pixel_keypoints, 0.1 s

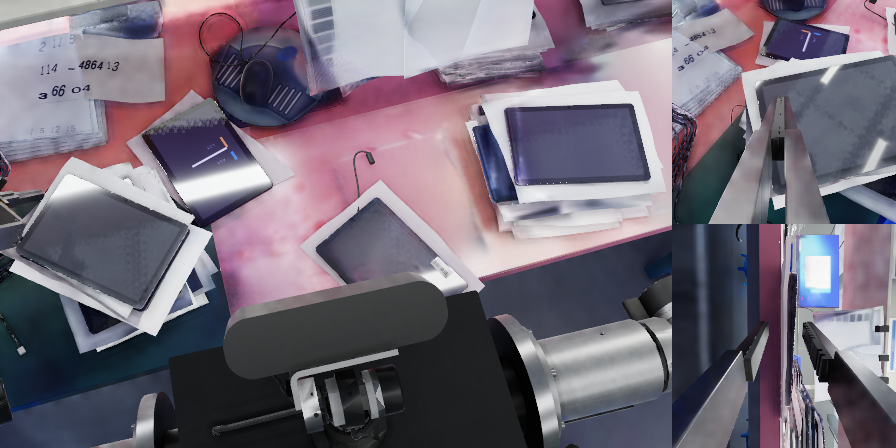R 161 199 1251, -57 -75 32, 1 -40 -92, 29. L -476 -45 1122, 39 -17 91, 80 55 -24, 0. Camera 1231, 0 -40 -92

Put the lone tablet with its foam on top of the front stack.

R638734506592658503595649507 L142474500
